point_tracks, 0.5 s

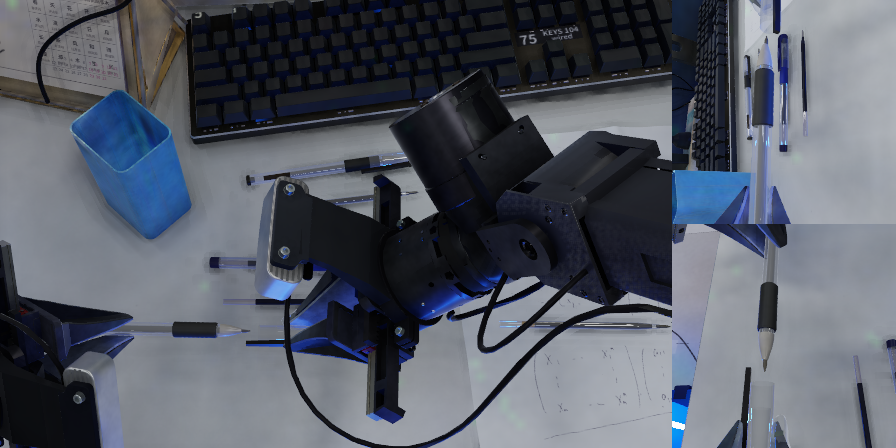R -22 73 681, -72 40 57, 5 -79 61, 14. L -152 73 689, 70 -27 66, 2 93 36, 10. Camera 715, -6 -52 -85
0: (441.1, 265.4, 0.613)
1: (301.2, 354.4, 0.671)
2: (304.6, 310.7, 0.692)
10: (-54.2, 398.3, 0.610)
11: (116.2, 350.9, 0.695)
12: (112.0, 311.9, 0.684)

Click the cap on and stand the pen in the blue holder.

0: (436.8, 263.3, 0.612)
1: (297.3, 342.8, 0.674)
2: (299.3, 317.4, 0.686)
10: (-54.2, 398.4, 0.610)
11: (115.5, 344.4, 0.693)
12: (112.6, 318.3, 0.686)
